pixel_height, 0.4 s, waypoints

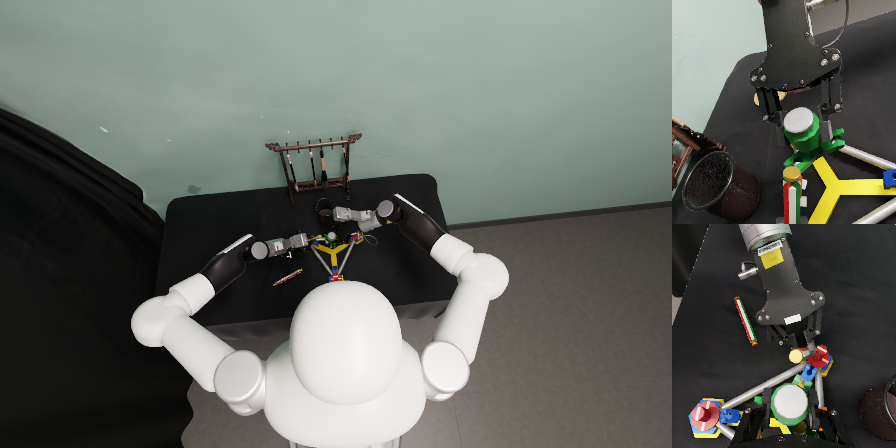R -36 1099 480, -79 61 -8, -10 0 99, 34. L -120 1146 492, 70 57 42, 24 37 -90, 14. Camera 1267, -2 90 44, 100 2 0

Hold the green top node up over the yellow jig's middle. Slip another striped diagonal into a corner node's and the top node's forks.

R333237168500500500466 L313240109499497498486
